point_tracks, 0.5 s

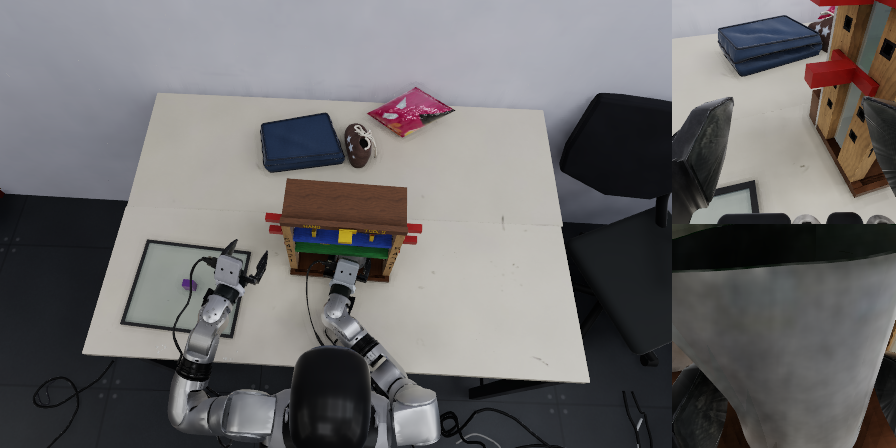R 42 70 1113, 28 -80 52, 96 27 -11, 74. L -193 57 999, 33 -79 52, 94 31 -12, 71. Camera 1096, 2 -42 -91
0: (339.4, 295.0, 1.050)
1: (334.6, 247.1, 1.118)
2: (371.1, 257.4, 1.108)
10: (225.6, 296.6, 0.937)
11: (268.7, 256.0, 0.993)
12: (231.3, 243.2, 1.005)

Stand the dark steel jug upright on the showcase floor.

0: (339.5, 294.8, 1.050)
1: (333.0, 246.4, 1.119)
2: (373.0, 257.7, 1.107)
10: (208.3, 304.1, 0.933)
11: (247.0, 264.7, 1.008)
12: (218.3, 256.4, 1.016)
